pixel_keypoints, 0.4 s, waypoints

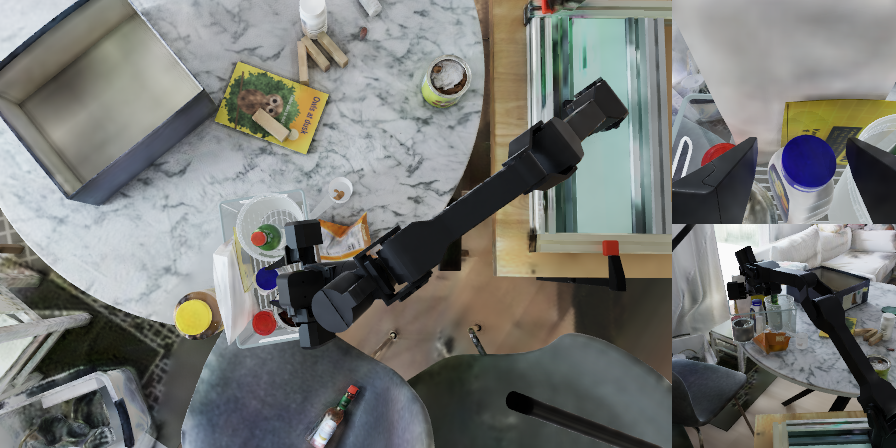R -96 96 765, -82 12 55, -14 -99 1, 49. Camera 944, 0 -8 -100

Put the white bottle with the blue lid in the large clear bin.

R539530425477590429465527433
